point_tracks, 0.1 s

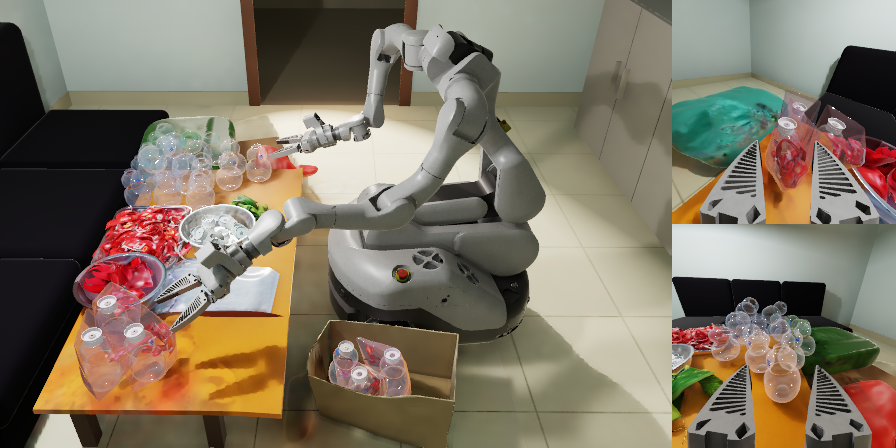R -229 -287 2257, -93 20 30, 14 -56 82, 108. L -411 218 1447, -78 62 -7, -54 -60 60, 89. Camera 1470, 0 -83 -56
0: (305.0, 141.3, 2.222)
1: (272.3, 156.6, 2.205)
2: (279.8, 141.4, 2.309)
10: (207.1, 282.3, 1.455)
11: (160.2, 298.2, 1.479)
12: (176.5, 329.0, 1.414)

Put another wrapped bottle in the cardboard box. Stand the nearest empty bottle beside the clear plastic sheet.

0: (296.2, 143.9, 2.232)
1: (263.7, 159.4, 2.215)
2: (271.3, 144.0, 2.320)
10: (196.4, 291.4, 1.441)
11: (148.9, 305.2, 1.469)
12: (164.5, 339.1, 1.401)
